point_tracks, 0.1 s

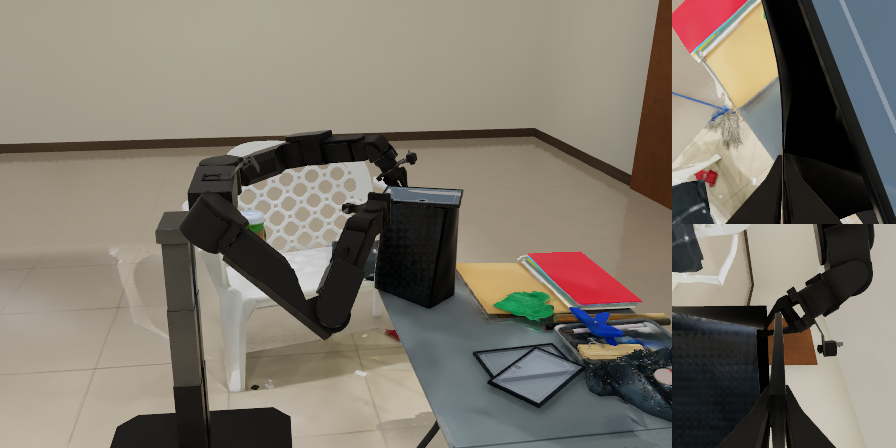R 146 -67 1939, 30 -34 89, -2 -94 -35, 10. L 219 -102 2108, 54 82 17, -51 48 -72, 2. Base. Camera 958, 0 -94 -34
0: (376.1, 214.5, 1.831)
1: (386.0, 206.0, 1.944)
2: (386.1, 196.4, 1.934)
10: (385.0, 160.1, 2.088)
11: (403.5, 193.3, 2.100)
12: (406.5, 190.3, 2.116)
base: (0.000, 0.000, 0.000)

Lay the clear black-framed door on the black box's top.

0: (376.9, 214.8, 1.836)
1: (386.6, 204.9, 1.947)
2: (386.7, 198.4, 1.940)
10: (385.0, 160.2, 2.088)
11: (403.7, 193.3, 2.101)
12: (406.4, 190.5, 2.115)
